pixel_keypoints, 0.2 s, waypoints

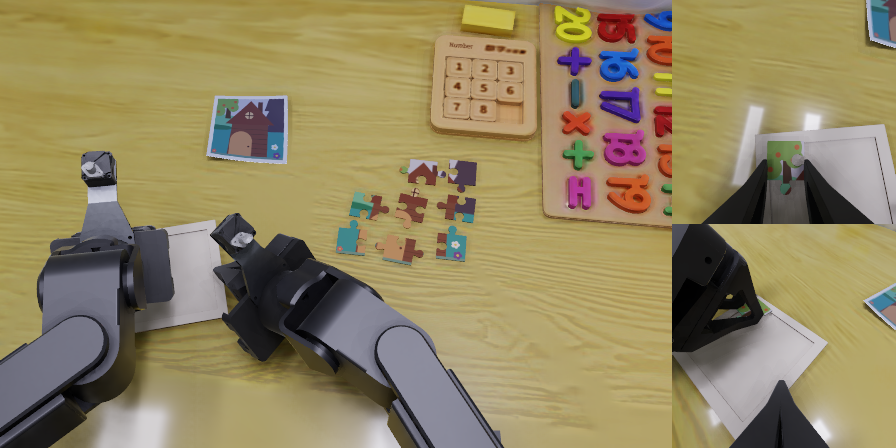R -110 51 824, -68 -21 70, 60 -70 38, 0. L -205 31 833, -6 -12 99, 99 -10 5, 28. Camera 760, 0 -49 -87

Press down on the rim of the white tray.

R470635505385597506399575506 L270579500318543500274550500
